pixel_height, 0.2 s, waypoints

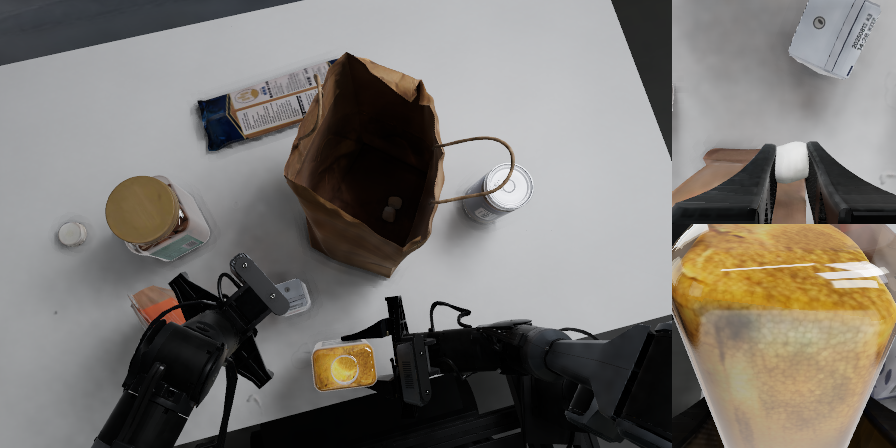R 37 705 -78, -92 39 -11, -12 0 99, 53. L -124 646 -20, 2 99 14, 66 9 -75, 16. Camera 791, 2 99 17, 100 -2 0

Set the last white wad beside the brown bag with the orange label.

R353360094500499504487 L235330143503525506484
